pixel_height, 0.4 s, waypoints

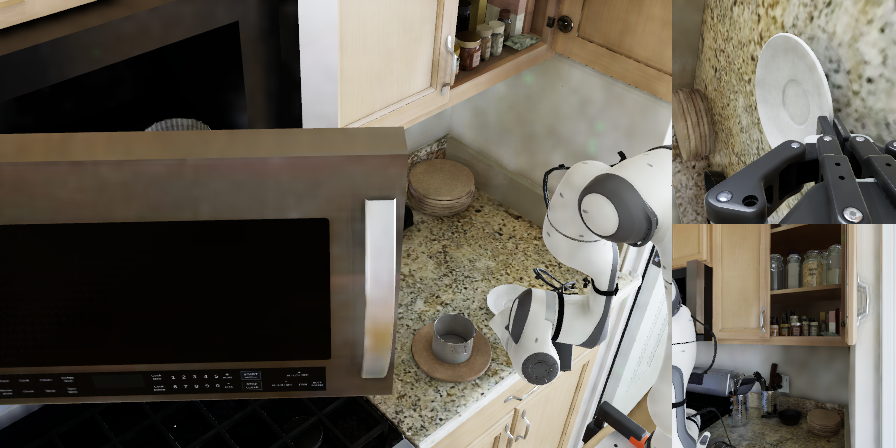R 409 1331 1222, 10 53 84, -6 85 -53, 6. Camera 1353, 0 65 76, 100 0 0

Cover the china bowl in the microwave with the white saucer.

R517313053500499500494
